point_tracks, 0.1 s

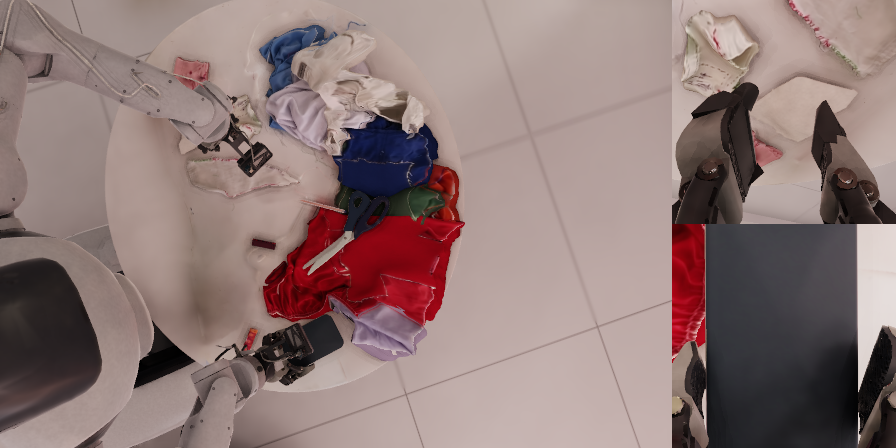R -79 275 1493, 61 -19 77, 46 88 -15, 91. L -245 -181 1459, 0 8 100, -69 72 -6, 29. Camera 1575, 0 -8 -100
0: (262.5, 367.7, 1.401)
1: (288.8, 325.8, 1.501)
2: (311.5, 371.2, 1.485)
10: (212.6, 128.3, 1.340)
11: (214.7, 148.5, 1.458)
12: (230.7, 132.4, 1.461)

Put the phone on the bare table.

0: (262.4, 369.6, 1.427)
1: (295.6, 338.8, 1.522)
2: (307.0, 368.7, 1.512)
10: (212.6, 128.4, 1.340)
11: (214.7, 148.6, 1.458)
12: (230.6, 132.6, 1.461)
